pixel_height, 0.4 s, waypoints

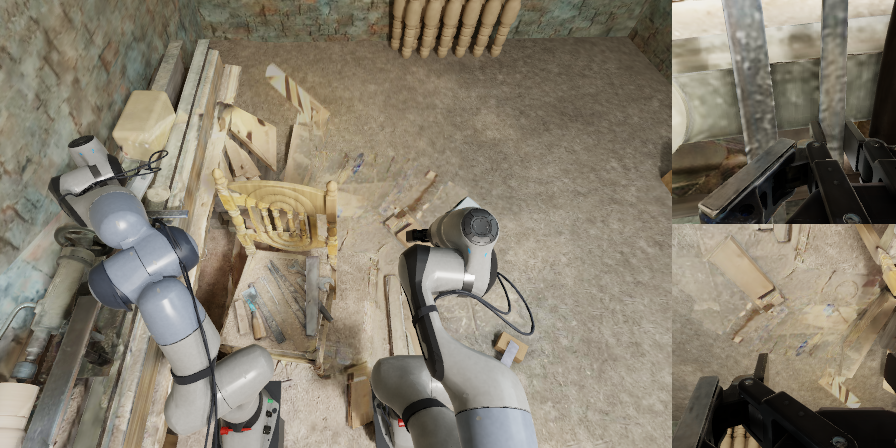R 260 853 535, -1 88 48, -100 0 -2, 88. L -684 1046 719, 4 99 -10, -4 -9 -99, 21. Camera 1357, 0 83 56, 100 0 0

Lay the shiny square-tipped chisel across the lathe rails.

L137225285499496505479
